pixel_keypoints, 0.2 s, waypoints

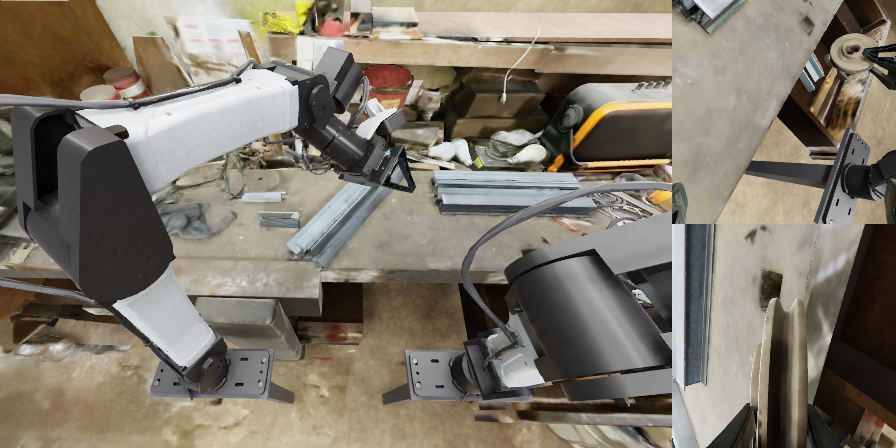R 431 114 498, 6 -17 98, 16 97 15, 24. L 97 -75 483, 76 45 48, 43 21 -88, 98. Camera 561, 0 -58 -81

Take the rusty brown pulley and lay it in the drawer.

R736702737690639687690651681 L491371442563439490511443471
